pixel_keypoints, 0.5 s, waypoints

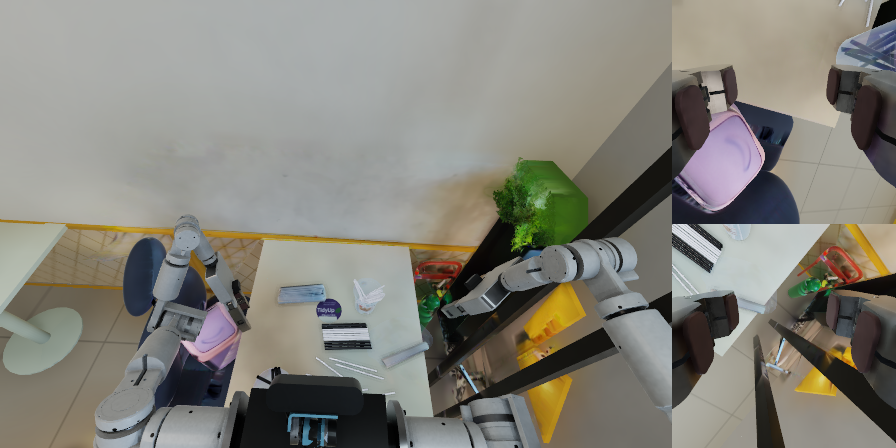R 390 238 948, -1 37 93, 79 -56 23, 101. L -355 365 1178, 26 81 52, 26 46 -85, 102. Camera 1335, 3 -64 -77

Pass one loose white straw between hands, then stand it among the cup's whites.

R639603500609630500636595500 L422633543433685509446651512
